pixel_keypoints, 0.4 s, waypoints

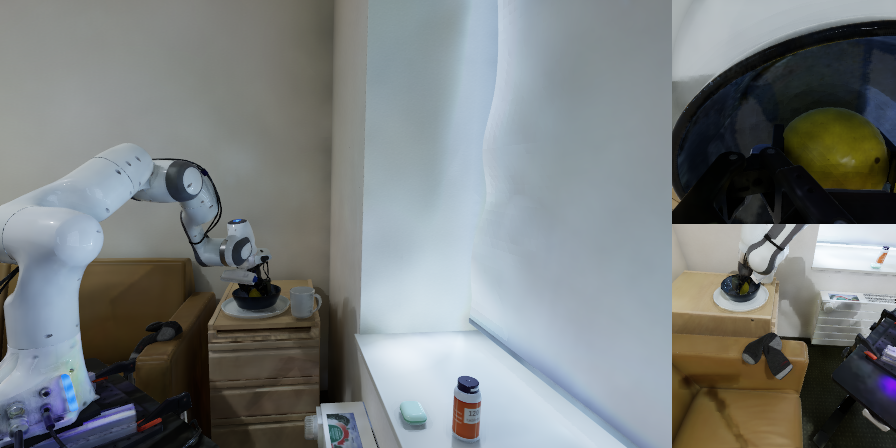R -304 296 1490, 12 89 43, -92 -7 40, 62. Camera 482, 1 -99 -13

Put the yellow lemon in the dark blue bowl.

R416574500429614505418611496
